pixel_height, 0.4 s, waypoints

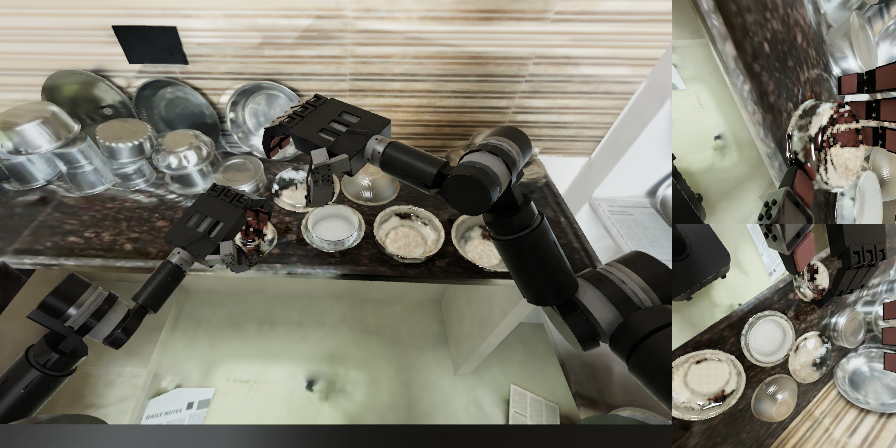R -51 417 474, -85 50 -16, -3 25 97, 109, tips -34 86 167, 45 202 221, 42 229 196, 41 248 164. L -209 605 477, 90 39 19, 27 -16 -95, 77, tips -31 -95 159, 5 -185 190, -8 -205 164, -18 -214 128. Base. Camera 685, 0 75 66, 100 1 0

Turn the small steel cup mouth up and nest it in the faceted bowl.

R275192249494497497501t500500500i500500500m499500500r500500500 L251243080500500500499t501500500i501499500m501499500r500500500 B500500500
